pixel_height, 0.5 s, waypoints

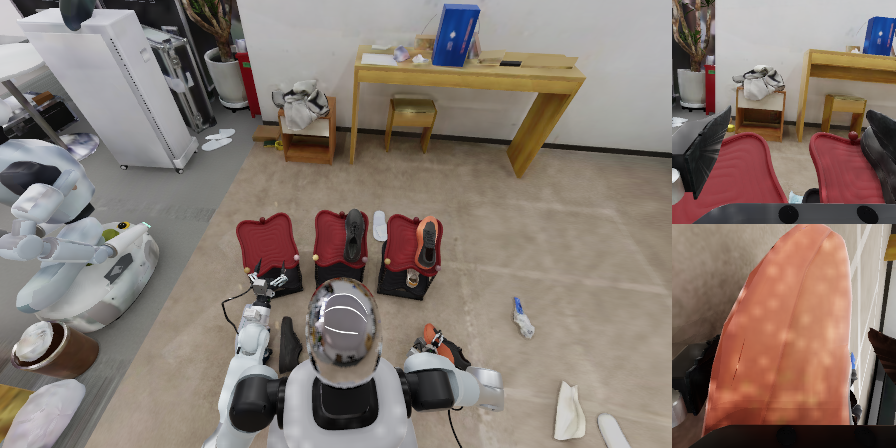R 514 1498 488, 48 50 72, 36 -86 36, 93. L -254 960 611, 12 -19 97, 99 -7 -13, 94. Camera 1557, 0 77 64, 100 0 0

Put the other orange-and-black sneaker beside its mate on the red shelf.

R433343076500500500499
